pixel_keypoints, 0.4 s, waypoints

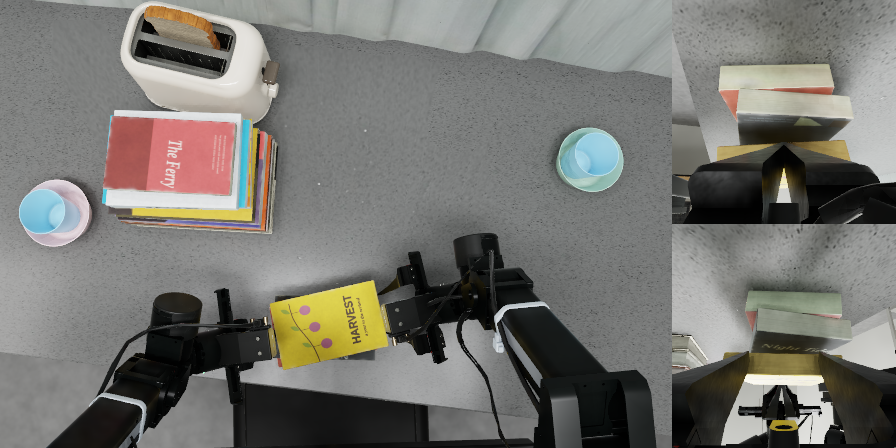R 86 144 868, -71 23 67, 22 97 -10, 61. L -109 181 858, 69 -3 72, -15 -98 10, 0. Camera 961, 2 -10 -99

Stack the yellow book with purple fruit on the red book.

R622628377540610376553688372 L358702370437671371438692371
